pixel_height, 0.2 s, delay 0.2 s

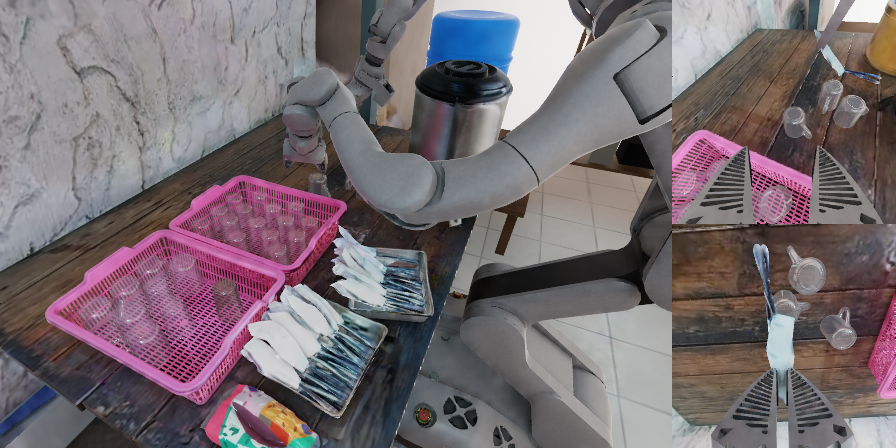R 27 477 1172, -34 92 21, -52 0 -85, 13. L -86 496 922, -6 77 63, 99 12 -5, 92. Camera 681, 0 60 80, 100 0 0

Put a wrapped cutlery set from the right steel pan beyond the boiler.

R352122180500516499492 L316165152502492487501
